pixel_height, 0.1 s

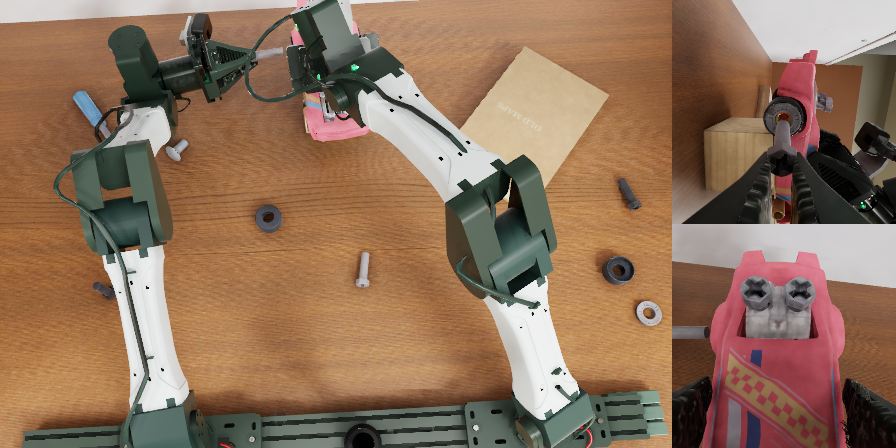R -17 742 542, -11 70 70, 99 -1 17, 88. L -154 787 572, 96 1 28, 0 -100 2, 18. Camera 886, -1 94 33, 100 1 0

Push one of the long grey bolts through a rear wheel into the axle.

R330061139497498499486 L251058099500500500486
